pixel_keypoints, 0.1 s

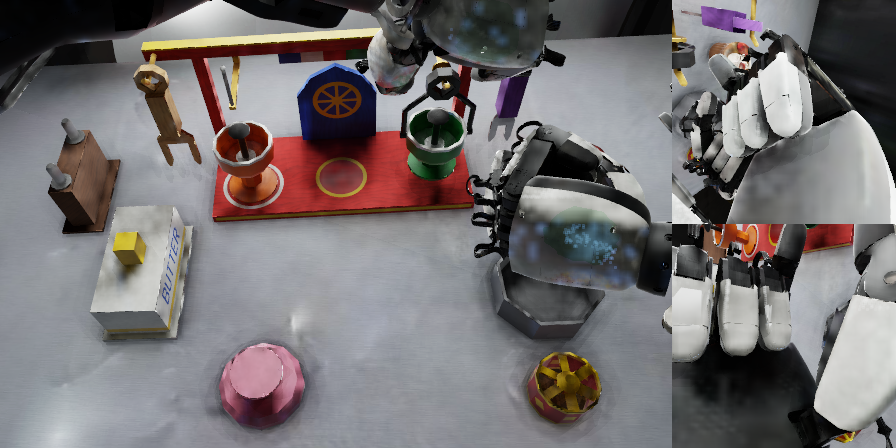R 178 -55 495, 2 -20 98, 100 -4 -3, 39, tips 44 105 69, 46 40 75, 27 74 5, 40 74 -9, 51 73 -27. L 93 -131 488, 5 61 79, 100 -7 -1, 49, tips 34 -110 71, 35 -35 74, 12 -75 5, 24 -76 -10, 38 -77 -26. Camera 491, -5 -56 -82

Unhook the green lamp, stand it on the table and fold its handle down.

R761430500671409500733404500t500501500i500499500 L622112544641282535569289534t500500500i500500500
